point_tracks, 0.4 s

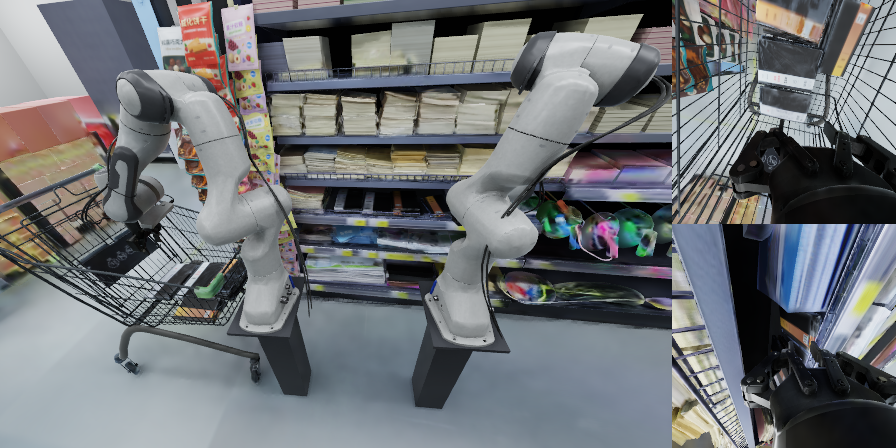R 517 -71 1101, -8 -15 99, 12 98 16, 35. L -742 94 983, -4 78 63, -5 62 -78, 71. Camera 689, -6 -81 -58
0: (465.8, 211.0, 0.982)
1: (449.4, 202.5, 1.096)
2: (450.0, 214.4, 1.105)
10: (139.4, 224.3, 0.908)
11: (145.8, 255.4, 0.948)
12: (160.1, 239.7, 1.019)

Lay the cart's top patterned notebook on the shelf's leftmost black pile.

0: (467.8, 211.7, 0.961)
1: (450.0, 202.7, 1.074)
2: (450.5, 214.9, 1.083)
10: (134.3, 246.1, 0.927)
11: (143.0, 273.7, 0.980)
12: (158.2, 256.0, 1.044)
